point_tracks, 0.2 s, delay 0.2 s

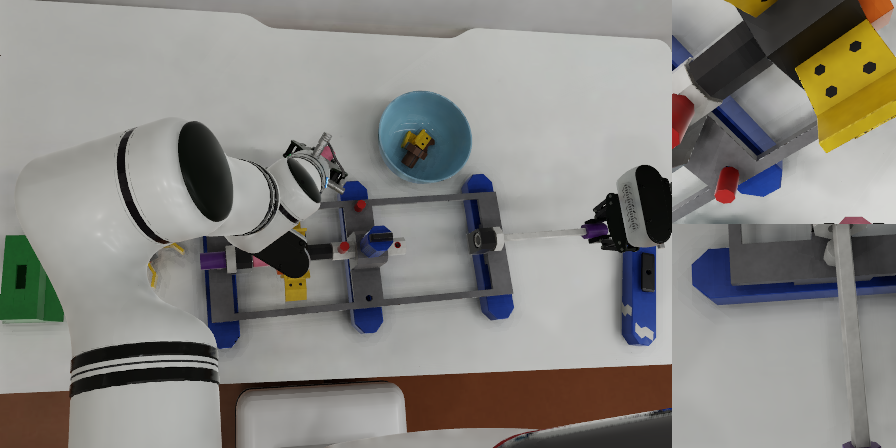R 407 10 917, -25 24 94, -11 -97 22, 22. L -22 -92 852, 11 -23 97, -85 -53 -3, 26. Camera 892, 17 -23 -96
0: (656.1, 210.4, 0.804)
1: (600.3, 243.5, 0.912)
2: (594.8, 217.3, 0.921)
10: (308.5, 171.8, 0.736)
11: (307.7, 152.0, 0.851)
12: (334.5, 168.6, 0.853)

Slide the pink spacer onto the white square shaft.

0: (656.3, 210.4, 0.804)
1: (599.0, 236.5, 0.915)
2: (596.4, 224.0, 0.919)
10: (344.9, 170.7, 0.729)
11: (350.6, 157.1, 0.846)
12: (368.2, 173.4, 0.845)
